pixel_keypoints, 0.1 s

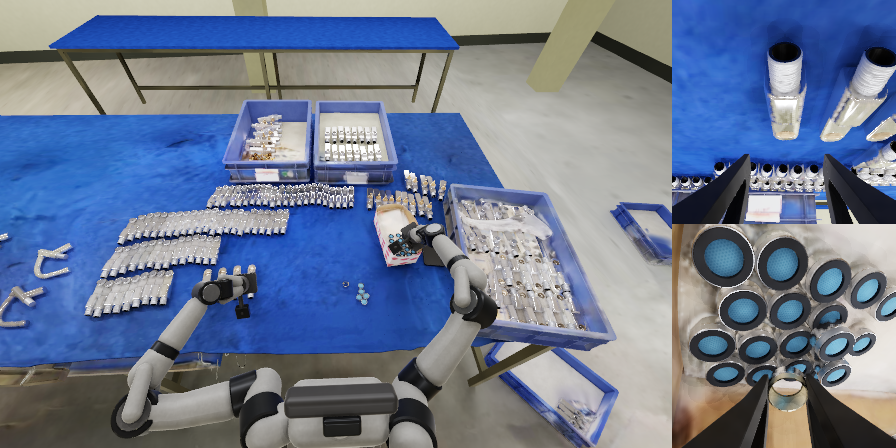R 301 75 1164, 3 33 94, -50 -81 30, 23. L -322 210 1028, -9 11 99, -99 11 -10, 45. Camera 1013, 2 -63 -77

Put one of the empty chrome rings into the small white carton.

R580514500577537497569518502 L403592500400588500421585501
